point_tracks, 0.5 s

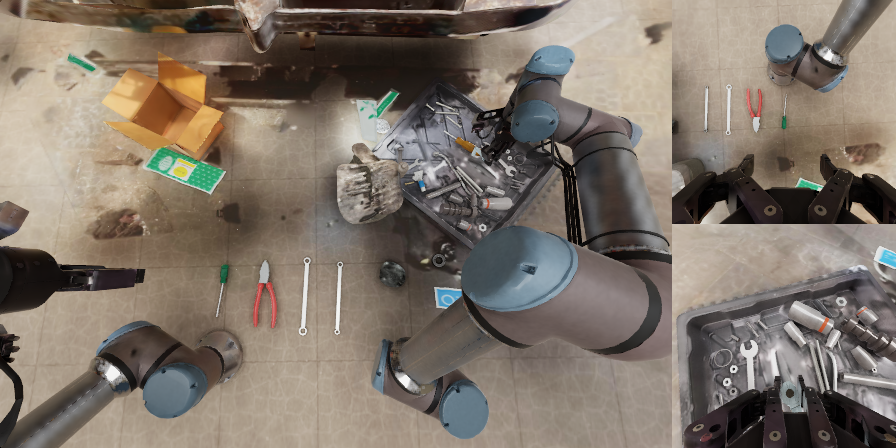R 499 -207 772, 17 42 89, -86 50 -7, 25. L -377 86 414, 2 16 99, -100 -4 3, 87. Camera 814, -2 -16 -99
0: (509.5, 130.6, 0.665)
1: (497.7, 155.9, 0.773)
2: (486.3, 162.6, 0.770)
10: (26.0, 278.9, 0.295)
11: (86.2, 272.8, 0.415)
12: (146.8, 275.7, 0.412)

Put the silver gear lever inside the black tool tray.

0: (502.3, 136.3, 0.694)
1: (488.8, 161.6, 0.801)
2: (483.9, 164.6, 0.800)
10: (25.8, 279.0, 0.295)
11: (86.0, 272.8, 0.415)
12: (146.8, 275.7, 0.412)
